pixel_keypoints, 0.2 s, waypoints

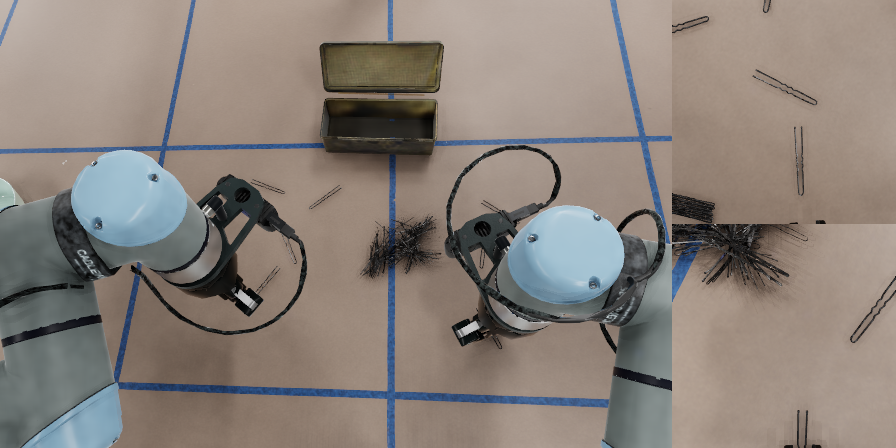R 214 140 669, 10 38 92, 91 -40 7, 16. L -138 94 676, 10 38 92, 77 55 -31, 15. Camera 706, -10 -38 -92

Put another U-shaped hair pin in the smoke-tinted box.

R672624508644659507662647506 L370567501410618500389593502
